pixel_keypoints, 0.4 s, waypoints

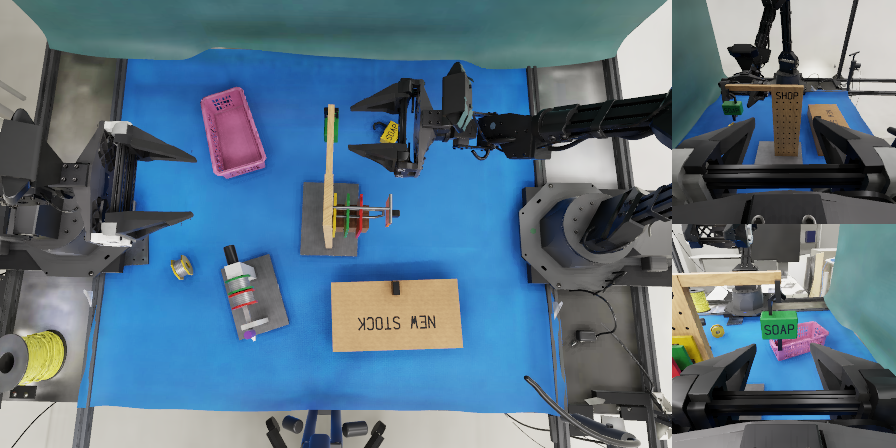R 37 -155 631, -100 -6 2, 6 -98 19, 60. L -194 -48 496, 100 1 7, 0 98 -19, 65. Camera 771, 1 -19 -98

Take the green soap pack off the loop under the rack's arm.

R598361497522391488523321488 L247439500343492500349395500
